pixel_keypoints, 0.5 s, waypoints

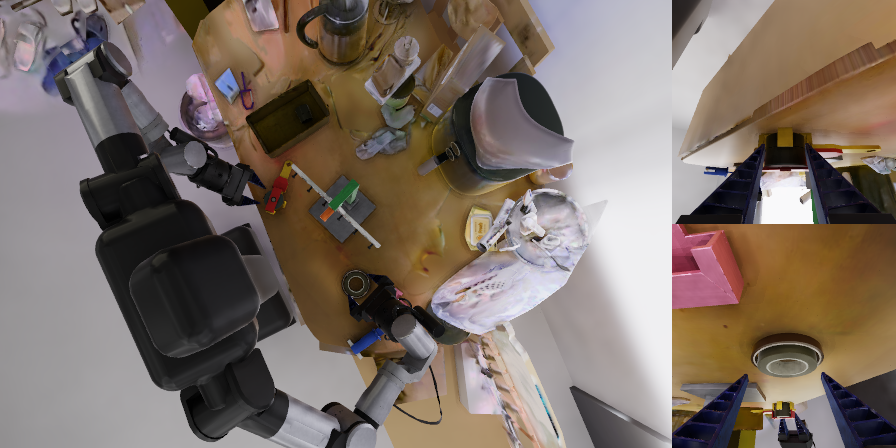R 71 183 1301, -37 -29 88, -69 72 -5, 80. L -226 -87 1322, 54 26 80, 35 -93 6, 45. Camera 1347, 1 -6 -100

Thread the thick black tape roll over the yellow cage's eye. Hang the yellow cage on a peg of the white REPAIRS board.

R541619511535572510509611510 L398438509431441509422475508
